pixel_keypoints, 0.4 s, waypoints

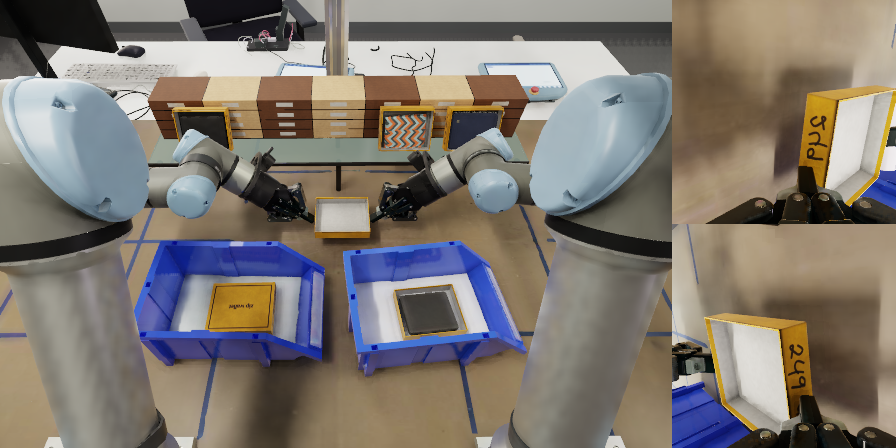R 92 -16 905, -76 46 45, 65 53 54, 0. L -63 -15 907, 76 45 46, 65 -54 -54, 0. Camera 759, 0 -62 -78

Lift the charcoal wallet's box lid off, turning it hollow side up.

R580461517535494515540501515 L432462515477495513472502513
